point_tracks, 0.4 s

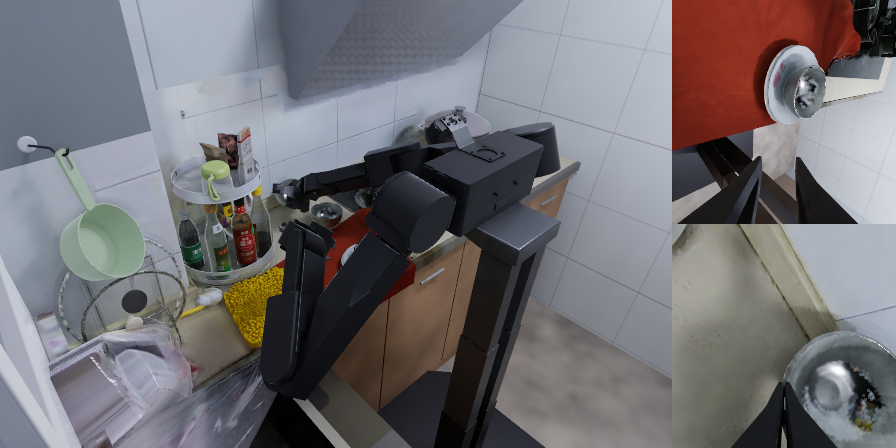R -164 -68 1563, -54 31 78, 1 -93 37, 2. L -17 72 1167, 45 26 86, 48 -88 1, 25. Camera 890, 0 -83 -56
0: (305.7, 191.7, 1.469)
1: (288.7, 207.2, 1.559)
2: (288.9, 201.5, 1.567)
10: (305.8, 241.6, 1.064)
11: (333.5, 244.2, 1.167)
12: (325.1, 259.6, 1.167)

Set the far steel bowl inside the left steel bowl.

0: (304.4, 186.8, 1.448)
1: (286.1, 202.3, 1.535)
2: (286.3, 196.9, 1.543)
10: (304.0, 243.9, 1.063)
11: (331.5, 247.0, 1.166)
12: (323.2, 262.7, 1.165)
